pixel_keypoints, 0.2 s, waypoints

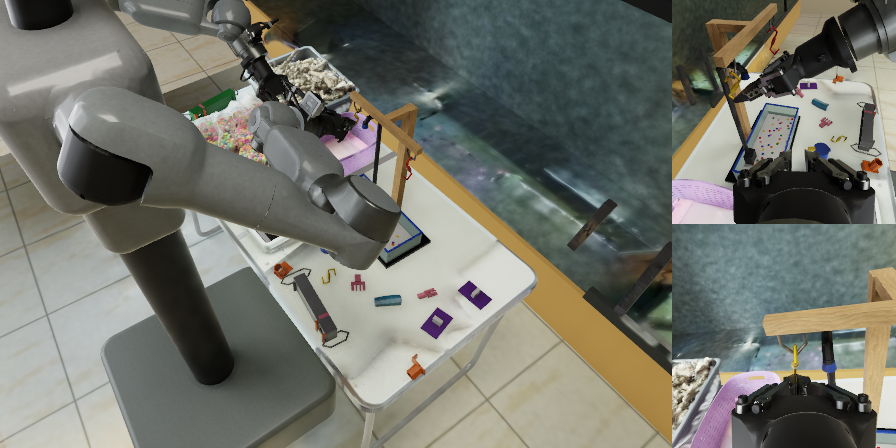R 48 -256 1198, 56 -20 80, 67 68 -30, 4. L -102 -261 1194, 56 81 17, -68 57 -46, 18. Camera 1059, 0 -63 -77

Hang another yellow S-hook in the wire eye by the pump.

R492353500517349500520356502 L432287500454353498466341501
